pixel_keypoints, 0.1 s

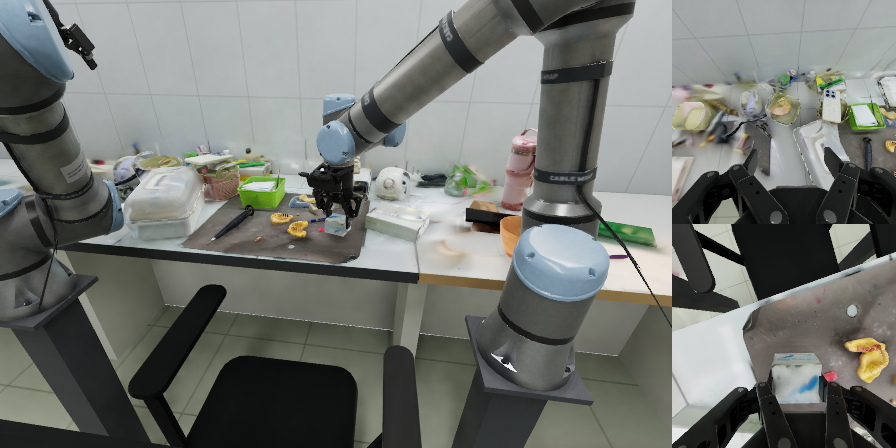R 7 -3 888, 0 87 49, -89 -22 39, 54. L -656 -400 839, 6 52 85, 99 11 -13, 88. Camera 484, 0 -87 -49

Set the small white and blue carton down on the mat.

R503450513508512521497508503
